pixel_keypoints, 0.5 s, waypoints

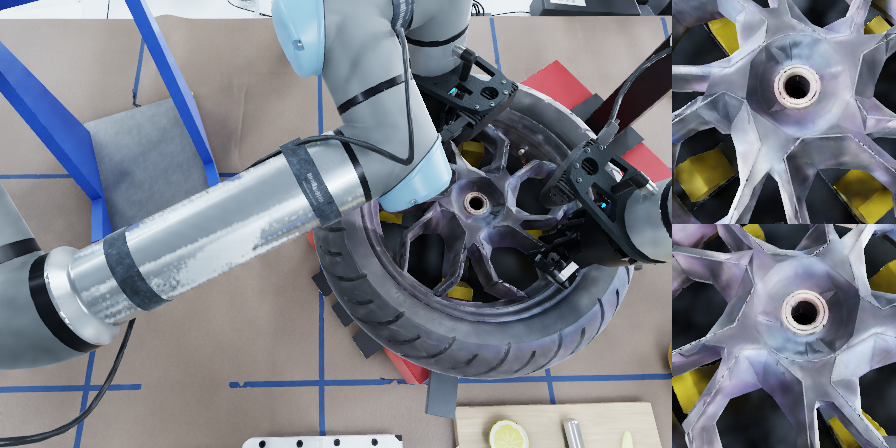R 281 34 588, -17 20 97, 66 -71 26, 30. L 126 -106 635, 13 47 87, -75 62 -23, 30. Camera 794, 1 -33 -94

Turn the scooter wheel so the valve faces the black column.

R764517530690557525707522523 L589316526575416523595389521
